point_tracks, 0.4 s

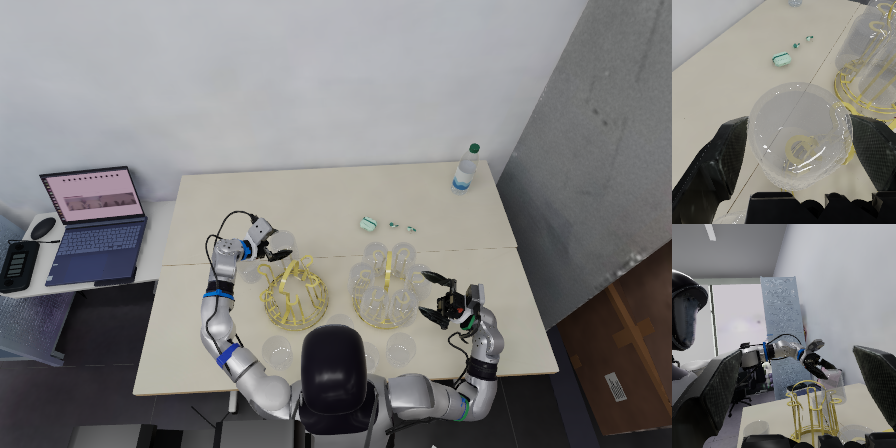R 196 150 847, -85 -44 -30, 18 -77 61, 82. L -149 50 1055, 73 -13 67, 55 70 -45, 71. Camera 1128, -3 -55 -83
0: (464.4, 311.4, 0.883)
1: (423.0, 312.5, 0.816)
2: (425.0, 272.1, 0.878)
10: (243.6, 249.7, 0.975)
11: (290.2, 254.0, 1.035)
12: (274.3, 230.3, 1.076)

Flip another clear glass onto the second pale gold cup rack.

0: (464.2, 311.4, 0.883)
1: (422.8, 312.4, 0.816)
2: (424.8, 272.1, 0.878)
10: (246.7, 255.6, 1.001)
11: (290.3, 258.0, 1.066)
12: (277.6, 238.4, 1.100)
